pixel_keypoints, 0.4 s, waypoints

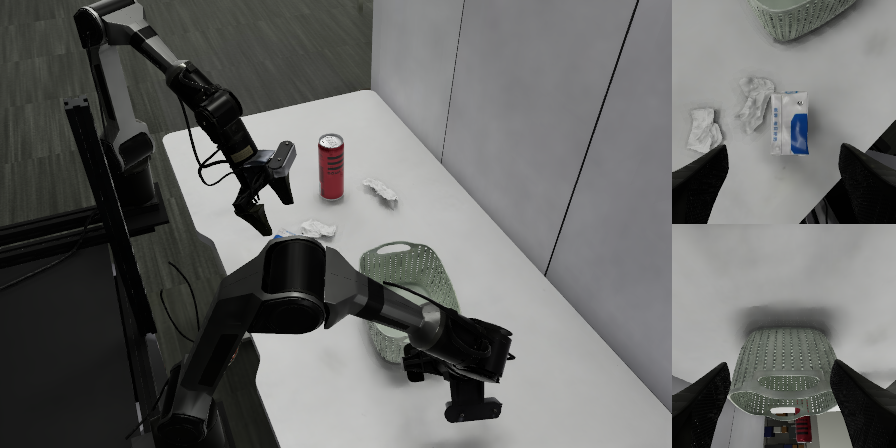R 161 209 979, -7 25 96, -98 13 -11, 79. L -109 -17 1164, 39 78 48, -37 62 -69, 86. Camera 912, 0 -74 -67

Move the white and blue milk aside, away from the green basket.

R622696504633694504568708503 L429458530445562527469506529
